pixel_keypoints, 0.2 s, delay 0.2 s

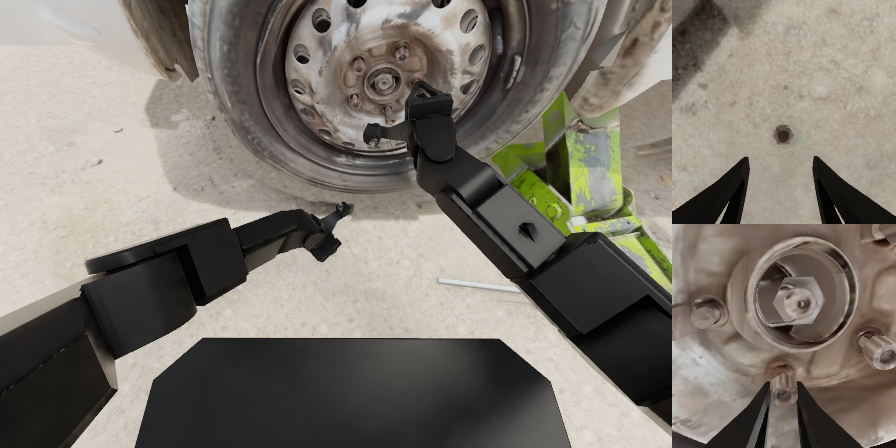R 149 -236 532, -2 -88 48, -16 -47 -87, 19. L -23 53 780, 29 26 92, 63 67 -39, 49. Base. Camera 761, 0 -50 -87

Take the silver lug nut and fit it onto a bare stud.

R594375502580313498588290510 L474514500501545498482515502 B500500500
